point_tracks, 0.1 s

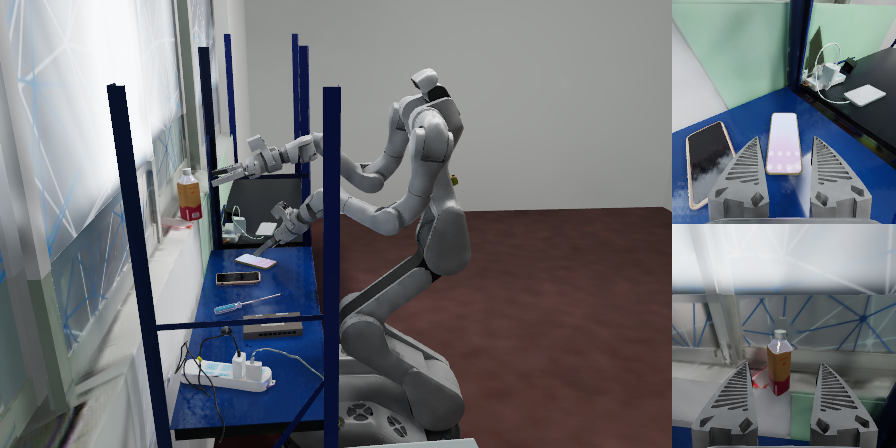R -423 -161 2065, -94 32 -7, -19 -34 92, 119. L -271 96 2260, -63 50 59, 50 -31 80, 93. Base. Camera 931, 0 -94 -34
0: (247.8, 167.3, 2.074)
1: (214.9, 183.5, 2.001)
2: (215.0, 172.9, 2.129)
10: (283.2, 233.6, 2.189)
11: (273.7, 244.0, 2.305)
12: (256.0, 254.2, 2.214)
base: (0.000, 0.000, 0.000)

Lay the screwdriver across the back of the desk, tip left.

0: (247.8, 167.2, 2.074)
1: (214.9, 183.4, 2.001)
2: (215.0, 172.8, 2.129)
10: (282.5, 231.9, 2.185)
11: (272.9, 242.5, 2.301)
12: (255.1, 252.5, 2.209)
